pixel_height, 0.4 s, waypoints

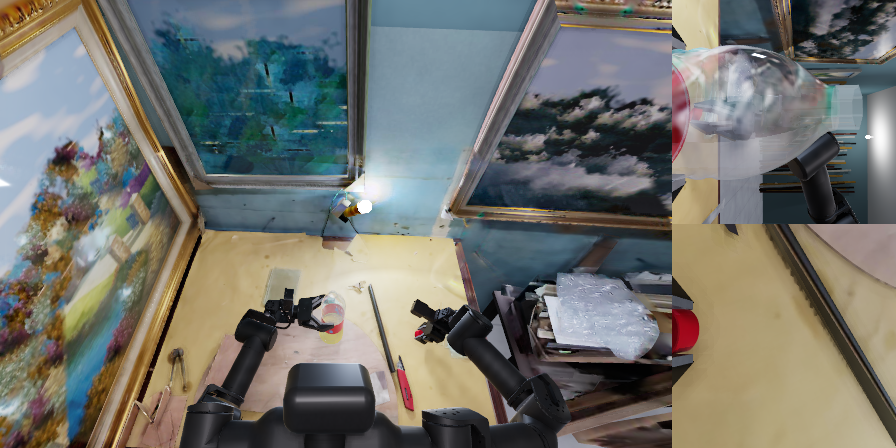R 335 1190 492, -33 93 15, 42 0 91, 32. L 12 1051 508, 100 0 -3, -3 1 -100, 82. Camera 1236, 1 76 65, 100 -2 0

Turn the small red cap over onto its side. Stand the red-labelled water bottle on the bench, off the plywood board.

R424338031526502555468 L334313186500500500478
